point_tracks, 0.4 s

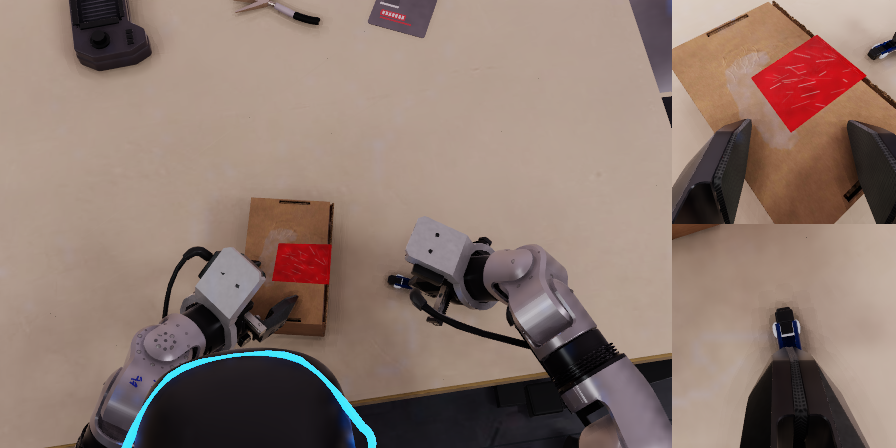R 96 70 832, -58 11 81, 39 -84 39, 0. L -72 68 785, 56 -35 75, 74 62 -26, 56. Camera 815, 1 -39 -92
0: (494.1, 277.9, 0.735)
1: (414.1, 290.0, 0.828)
2: (419.8, 275.4, 0.836)
10: (195.2, 334.4, 0.695)
11: (295.9, 306.4, 0.775)
12: (247.7, 262.7, 0.795)

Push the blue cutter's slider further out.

0: (508.3, 288.5, 0.741)
1: (430.6, 301.4, 0.836)
2: (436.5, 287.0, 0.844)
10: (195.3, 338.3, 0.700)
11: (294.6, 312.3, 0.782)
12: (246.1, 269.4, 0.803)
